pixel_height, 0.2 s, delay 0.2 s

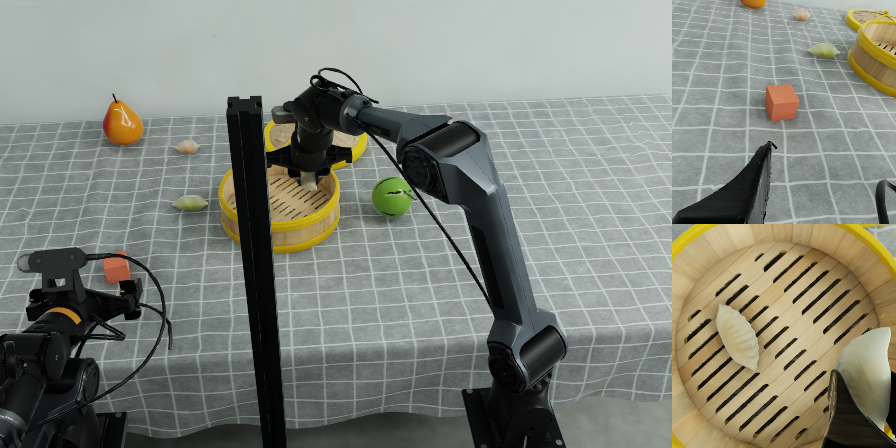R -50 764 1047, -4 91 41, 99 0 10, 22. L -339 751 756, 8 44 90, 99 -14 -2, 100. Camera 862, 0 64 77, 100 0 0

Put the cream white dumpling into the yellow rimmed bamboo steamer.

R301196041498524498478 L101287117498500500500
